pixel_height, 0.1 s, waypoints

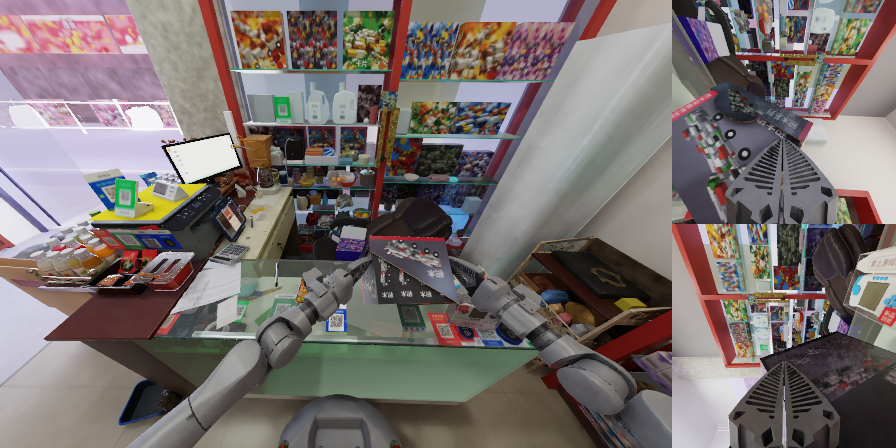R 371 448 427, -35 3 93, 0 100 -3, 0. L 107 454 426, 69 3 72, -1 -100 5, 0. Base. Camera 743, 0 58 81, 100 -1 0

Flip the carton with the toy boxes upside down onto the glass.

R446261293499497500500 L370262290500502500500 B500500495
